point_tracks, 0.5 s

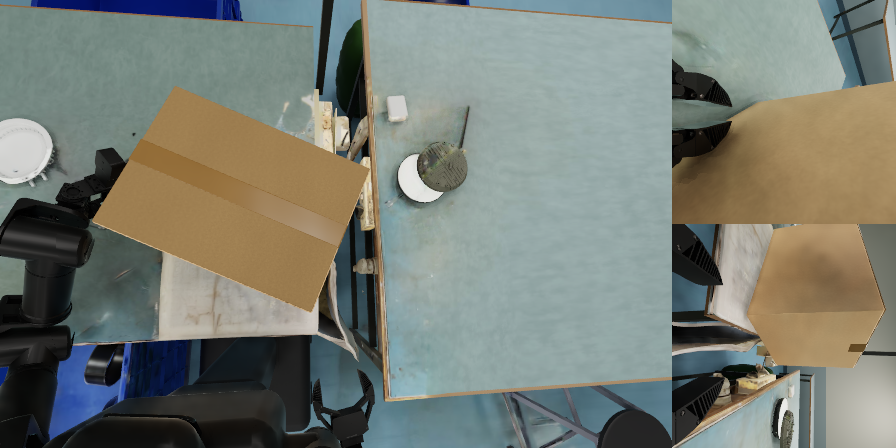R 3 351 742, -21 -94 27, 97 -18 15, 94. L -404 -141 786, 55 -43 72, 64 77 -3, 16. Camera 857, 11 -16 -98
0: (348.5, 422.7, 0.709)
1: (314.4, 373.7, 0.733)
2: (359.9, 362.1, 0.750)
10: (131.9, 184.9, 0.699)
11: (184.0, 174.8, 0.786)
12: (175.3, 164.1, 0.787)

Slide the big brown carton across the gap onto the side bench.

0: (348.4, 422.7, 0.709)
1: (314.3, 373.7, 0.733)
2: (359.9, 362.0, 0.750)
10: (147.2, 194.8, 0.700)
11: (199.1, 185.3, 0.784)
12: (190.1, 173.5, 0.787)
